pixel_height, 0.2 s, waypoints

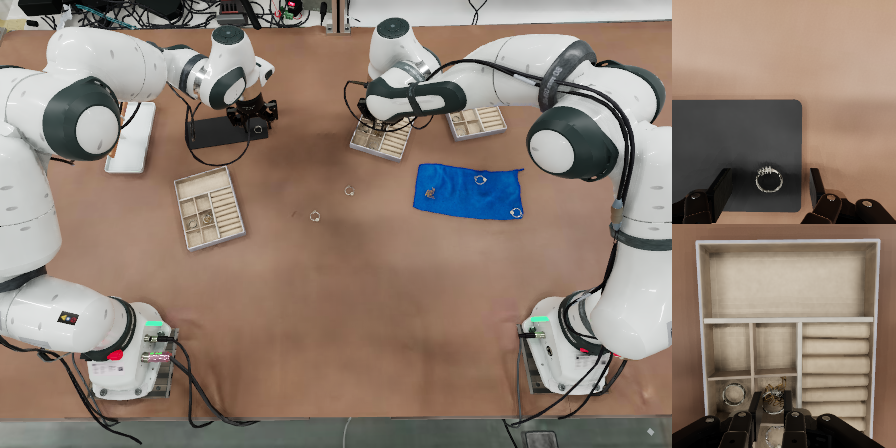R 115 998 685, 0 100 0, 94 0 -35, 21. L -245 1023 699, 0 100 0, 99 0 17, 67. Camera 1035, -1 93 35, 100 1 0

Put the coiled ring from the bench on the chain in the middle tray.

R380126040500500500479 L257128015500500500501
